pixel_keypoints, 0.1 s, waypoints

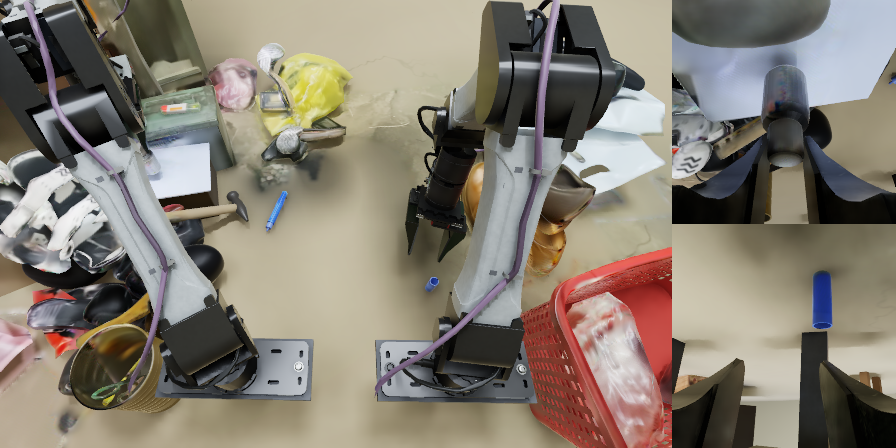R 167 48 709, -13 76 64, 97 24 -10, 52. L -366 -143 697, 2 50 87, 94 -29 15, 22. Camera 743, -1 -49 -87

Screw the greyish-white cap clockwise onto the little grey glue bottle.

R614474510579546506620556504 L267321515313390511295398515
